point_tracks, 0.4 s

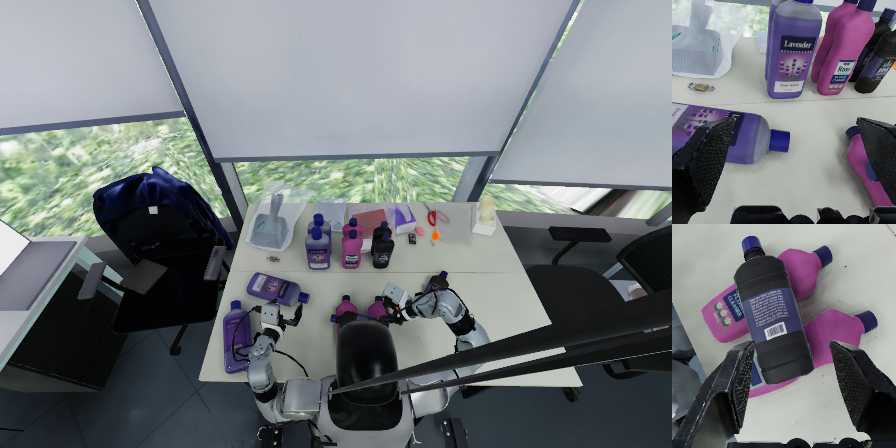R 151 276 871, -58 35 74, 51 -56 66, 52. L -152 251 876, 28 -55 79, 96 10 -27, 84. Camera 1010, -1 -64 -76
0: (414.4, 307.5, 0.782)
1: (379.6, 321.5, 0.847)
2: (388.7, 303.8, 0.895)
10: (270.1, 337.0, 0.781)
11: (303.1, 306.8, 0.862)
12: (272.9, 301.1, 0.890)

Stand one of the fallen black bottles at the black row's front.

0: (373.2, 296.0, 0.826)
1: (348.3, 320.2, 0.877)
2: (354.6, 302.2, 0.931)
10: (272.7, 329.2, 0.774)
11: (296.4, 295.0, 0.872)
12: (263.6, 296.7, 0.876)
